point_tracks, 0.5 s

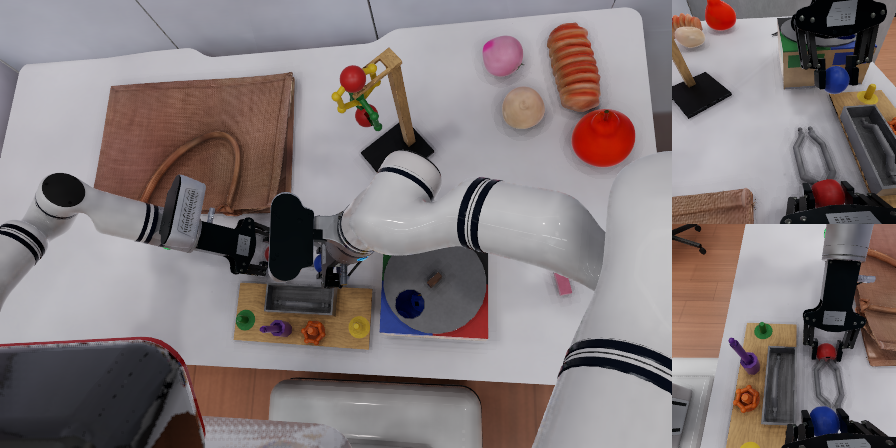R -17 57 778, -24 26 94, -1 -96 26, 30. L -105 48 872, 81 23 53, -12 96 -24, 33. Camera 831, -22 -25 -94
0: (344.7, 244.7, 0.665)
1: (324.3, 279.6, 0.771)
2: (324.2, 246.1, 0.784)
10: (203.2, 237.6, 0.808)
11: (269.8, 269.3, 0.866)
12: (274.5, 237.7, 0.879)

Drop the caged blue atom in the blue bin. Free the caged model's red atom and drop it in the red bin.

0: (391.7, 265.2, 0.625)
1: (362.4, 287.2, 0.735)
2: (362.3, 273.0, 0.740)
10: (198.2, 238.0, 0.792)
11: (267.9, 260.0, 0.854)
12: (269.7, 247.9, 0.859)
